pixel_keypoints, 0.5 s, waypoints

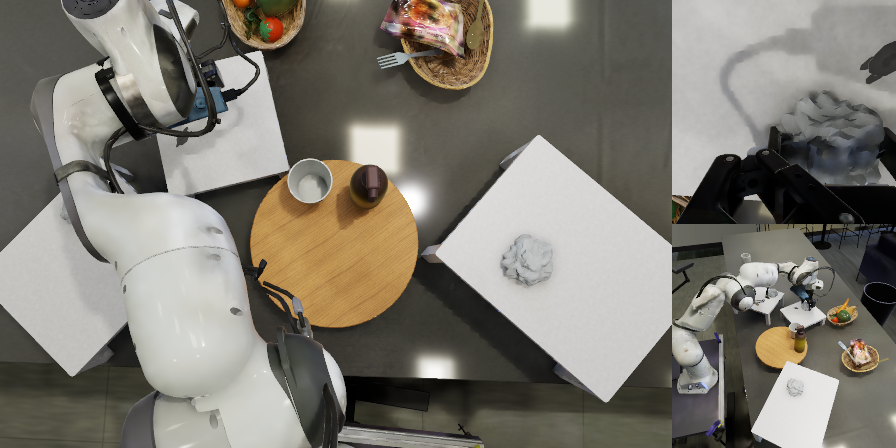R -259 -223 840, 1 8 100, -95 30 -1, 75. Camera 899, -1 -8 -100

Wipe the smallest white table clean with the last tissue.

R317284512358317510329330511
